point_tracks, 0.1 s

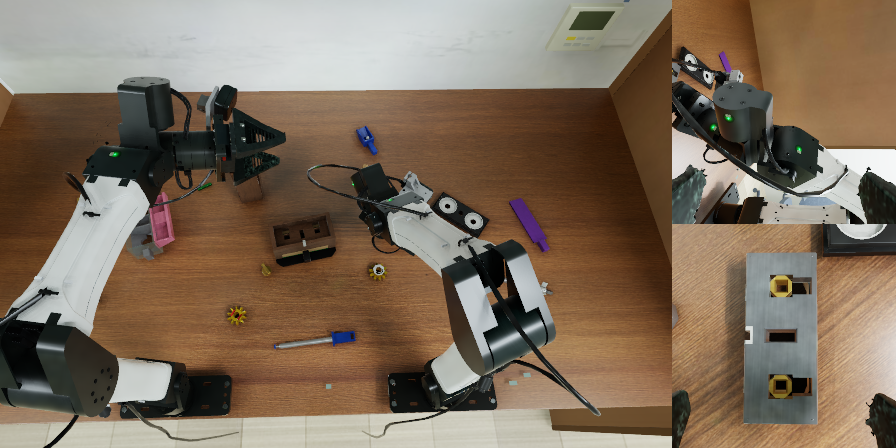R 135 -2 896, 28 0 96, 79 57 -23, 91. L -96 -116 646, 96 -7 28, 26 -27 -93, 79. Camera 878, 2 -43 -90
0: (390.3, 222.7, 0.781)
1: (377.9, 208.6, 0.909)
2: (420.5, 237.7, 0.883)
10: (192.2, 150.9, 0.611)
11: (277.8, 134.1, 0.600)
12: (270.3, 162.4, 0.692)

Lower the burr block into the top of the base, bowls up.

0: (389.4, 222.6, 0.790)
1: (377.7, 209.7, 0.918)
2: (420.3, 238.4, 0.890)
10: (194.1, 149.0, 0.605)
11: (280.6, 132.9, 0.593)
12: (272.8, 159.5, 0.685)
